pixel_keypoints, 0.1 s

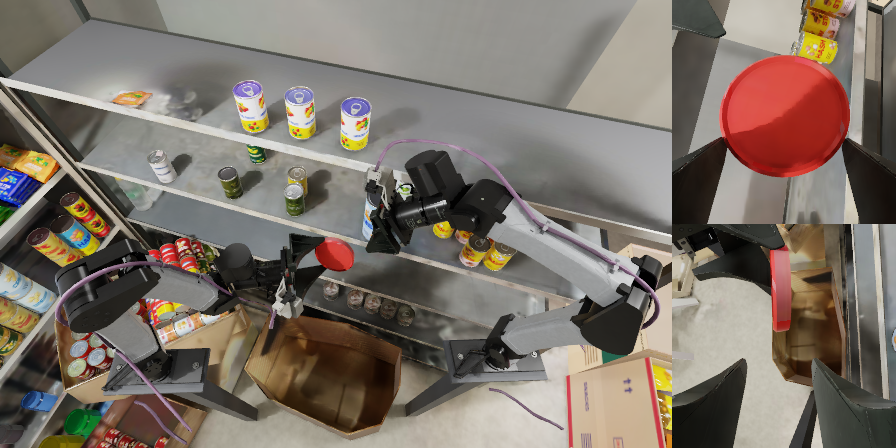R 78 31 740, -77 22 60, 34 -64 68, 48. L -35 74 814, 99 -11 8, 4 78 63, 86. Camera 1199, 0 -55 -83

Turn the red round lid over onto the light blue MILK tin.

R587505502531540501538510496 L433554486487566481483521480
